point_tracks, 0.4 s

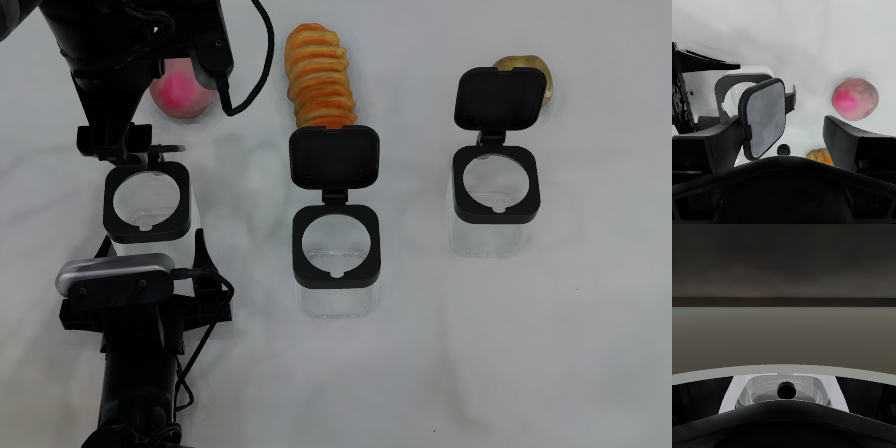R -165 22 815, -5 -73 68, -100 5 -2, 75. L -168 -89 744, 1 39 92, -6 -92 39, 74. Camera 749, 0 -51 -86
0: (142.3, 357.9, 0.733)
1: (207.0, 245.8, 0.816)
2: (102.8, 250.9, 0.814)
10: (97.4, 31.1, 0.634)
11: (135.4, 68.6, 0.763)
12: (131.9, 167.1, 0.726)

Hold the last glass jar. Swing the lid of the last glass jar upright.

0: (142.3, 358.0, 0.733)
1: (202.5, 246.1, 0.816)
2: (107.2, 250.8, 0.814)
10: (97.9, -4.6, 0.640)
11: (133.6, 34.8, 0.764)
12: (132.9, 105.8, 0.746)
